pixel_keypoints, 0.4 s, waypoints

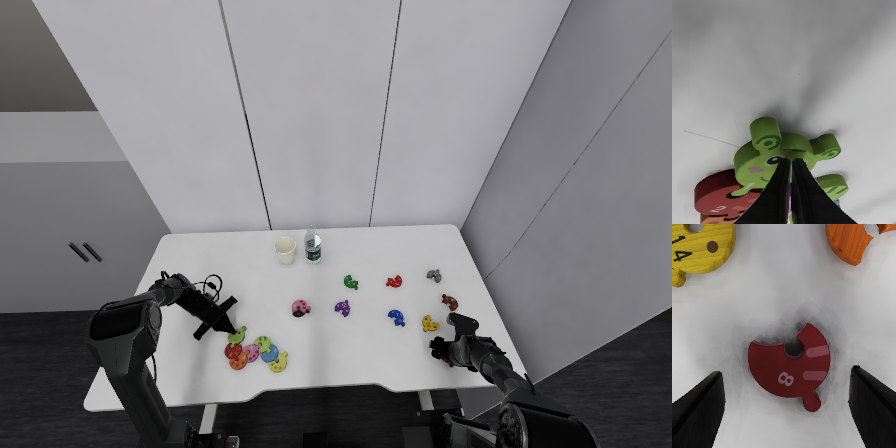R 323 369 816, 7 43 90, 94 27 -20, 68. L -313 320 870, 51 70 50, 66 -69 30, 0. Camera 880, 1 -69 -72

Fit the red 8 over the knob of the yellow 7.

R625681539598683526626697529 L368626502400656502395663502
